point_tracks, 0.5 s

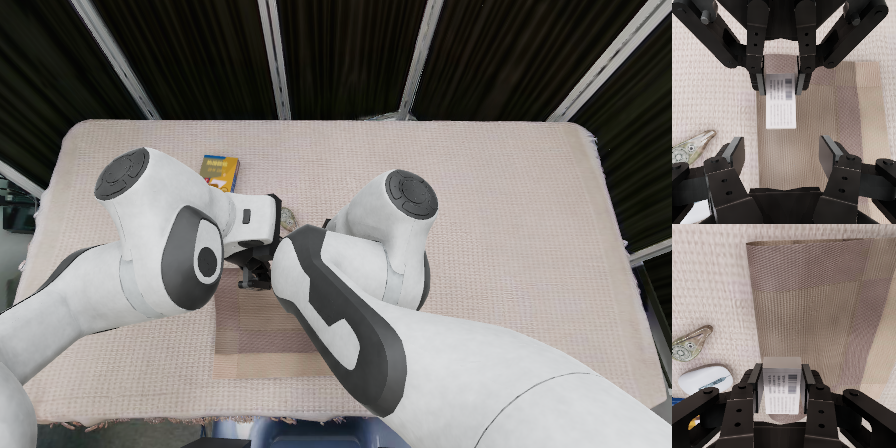R -35 79 707, -37 35 86, -1 93 -38, 28. L -106 64 670, 35 36 87, 0 92 -38, 58. Camera 842, 2 -38 -93
0: (342.1, 247.5, 0.603)
1: (317.9, 254.1, 0.716)
2: (317.3, 278.8, 0.698)
10: (237.6, 238.2, 0.566)
11: (275.0, 281.5, 0.655)
12: (277.8, 239.6, 0.685)

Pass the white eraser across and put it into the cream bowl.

0: (342.0, 246.8, 0.602)
1: (317.9, 260.8, 0.710)
2: (317.6, 271.2, 0.702)
10: (245.8, 240.3, 0.578)
11: (281.5, 283.0, 0.666)
12: (284.1, 241.5, 0.696)
